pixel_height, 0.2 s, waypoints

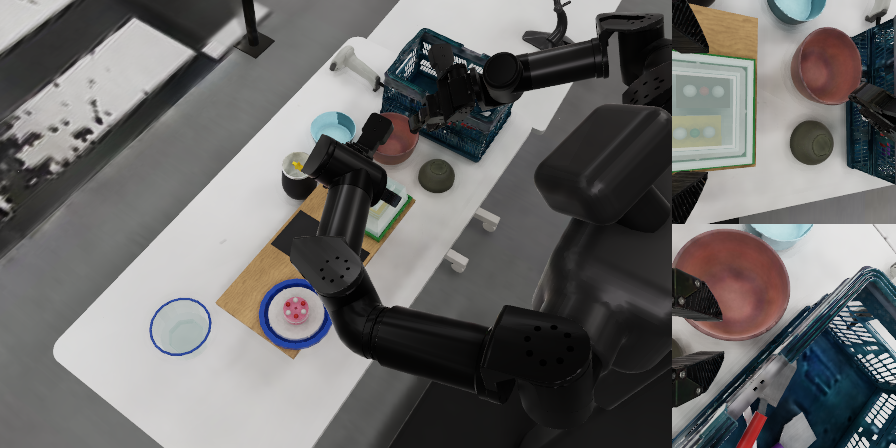R 212 1222 998, -20 92 33, 96 13 23, 29. L 80 1172 783, 29 87 40, 82 0 -58, 102. Camera 1332, 0 86 51, 100 0 0

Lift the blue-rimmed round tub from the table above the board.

R420123110498515499496 L373188161500500500500
